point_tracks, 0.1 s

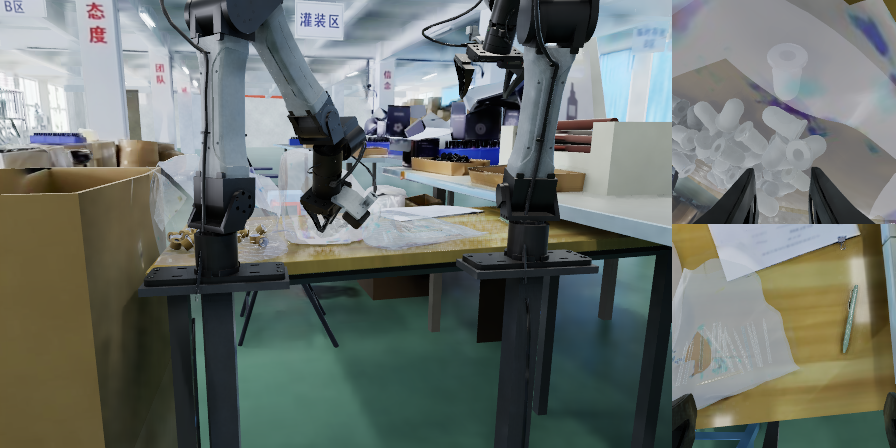R 317 -283 992, -8 78 63, 98 -4 17, 98. L -23 -3 998, -4 73 69, -51 57 -64, 29. Camera 220, 0 -98 -19
0: (501.1, 33.5, 0.917)
1: (458.4, 91.3, 0.983)
2: (509.8, 91.7, 1.002)
10: (326.9, 178.0, 0.916)
11: (319.3, 229.0, 0.982)
12: (331.4, 216.0, 1.014)

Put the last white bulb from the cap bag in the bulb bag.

0: (501.1, 33.5, 0.917)
1: (458.4, 91.3, 0.983)
2: (509.9, 91.7, 1.002)
10: (324.8, 149.7, 0.881)
11: (318.7, 204.1, 0.950)
12: (329.4, 190.5, 0.982)
